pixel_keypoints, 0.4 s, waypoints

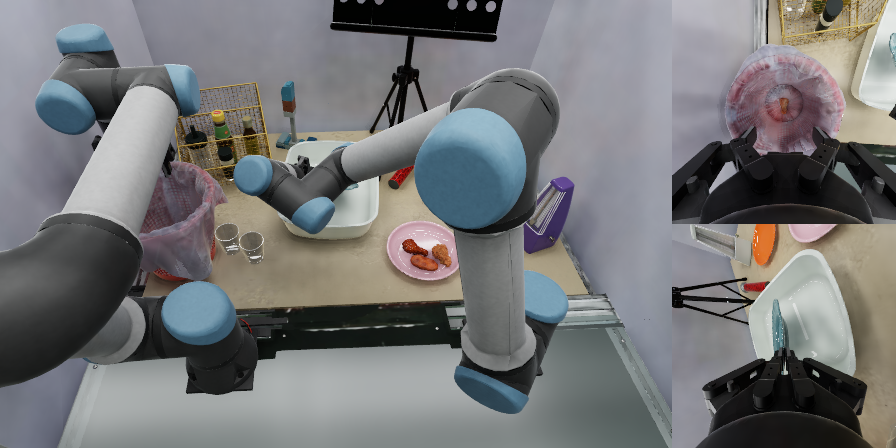R -73 -103 1040, 29 -4 96, -27 95 12, 4. L -408 -106 876, 0 67 75, 99 -8 7, 85. Camera 867, -1 -67 -75

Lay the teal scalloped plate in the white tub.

R461419570481421562478430561 L289356500334424500288429500
